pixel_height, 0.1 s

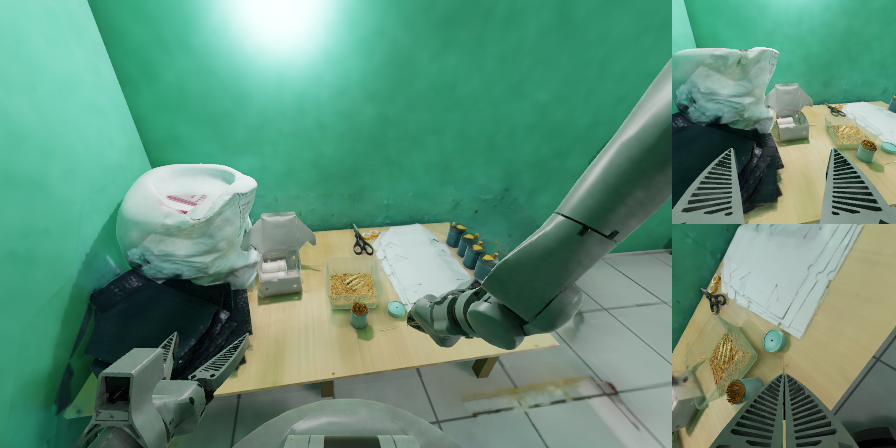R 193 573 439, -13 82 56, 64 50 -58, 0. L -228 447 301, 2 37 93, 100 0 -2, 119. Base. Camera 678, 0 54 84, 100 0 0

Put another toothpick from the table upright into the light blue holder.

R407316115496508515500 L210340231500500500499 B500500500
